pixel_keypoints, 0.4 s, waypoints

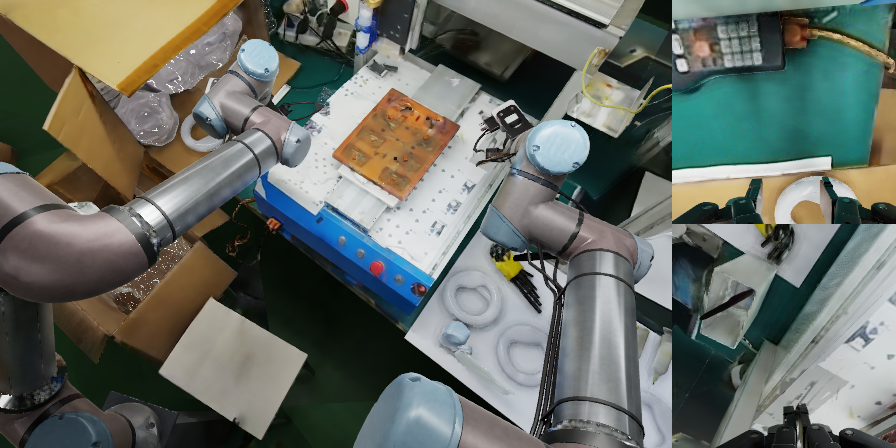R 369 -142 862, 21 -12 97, -98 -3 21, 5. L -229 -257 1056, -28 15 95, -66 68 -31, 49. Camera 994, 0 -41 -91

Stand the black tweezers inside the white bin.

R714392436701405446691408445 L415321500402362501420340499
